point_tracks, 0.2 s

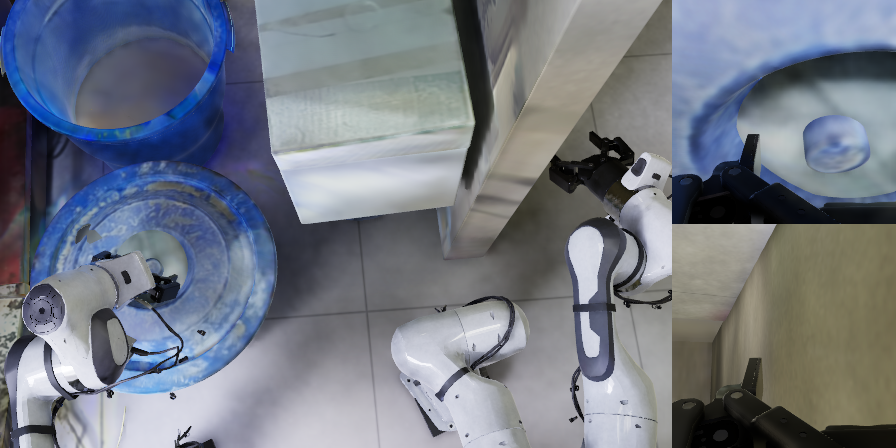R 446 -152 1525, -36 -58 73, -91 41 -12, 88. L -330 82 1434, 21 -11 97, -91 -39 16, 88. Camera 1813, 0 -29 -96
0: (607.4, 178.4, 1.437)
1: (593.8, 133.6, 1.531)
2: (544.7, 155.9, 1.519)
10: (120.9, 281.5, 1.318)
11: (126.6, 257.7, 1.443)
12: (178.9, 281.4, 1.426)

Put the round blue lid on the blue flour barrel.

10: (121.1, 281.4, 1.318)
11: (136.7, 261.7, 1.440)
12: (169.6, 276.6, 1.429)
